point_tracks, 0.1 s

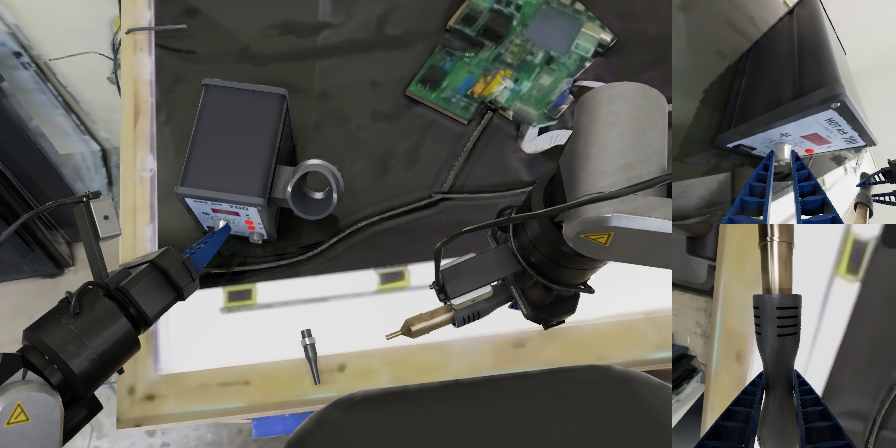R 204 78 681, -2 43 90, -34 -85 39, 26. L -139 13 689, 55 -57 60, 63 -19 -76, 16. Camera 720, 0 -32 -95
0: (546.1, 251.8, 0.573)
1: (519.5, 308.9, 0.672)
2: (501.4, 273.7, 0.690)
10: (141.8, 301.6, 0.616)
11: (225.9, 232.4, 0.675)
12: (211.4, 237.8, 0.702)

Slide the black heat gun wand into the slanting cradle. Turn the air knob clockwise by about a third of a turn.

0: (544.0, 226.1, 0.557)
1: (510.1, 288.4, 0.654)
2: (504.6, 272.5, 0.664)
10: (144.9, 301.1, 0.611)
11: (228.4, 236.7, 0.679)
12: (209.6, 232.6, 0.696)
